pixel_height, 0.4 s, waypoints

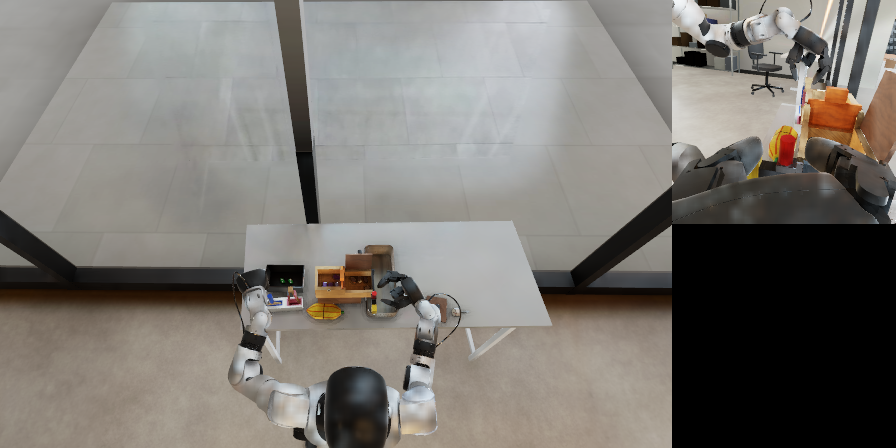R 124 1077 433, -99 6 -15, -16 -8 98, 34, tips -21 78 124, -20 120 117, -53 60 56. L -228 1088 435, 8 99 -7, -11 8 99, 37, tips 3 60 128, 3 105 132, 42 40 58. Camera 1204, -1 85 53, 100 1 0

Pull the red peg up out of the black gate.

R374295115500500500497t500500500i500500500 L265295115500499502498t500501500i500499500
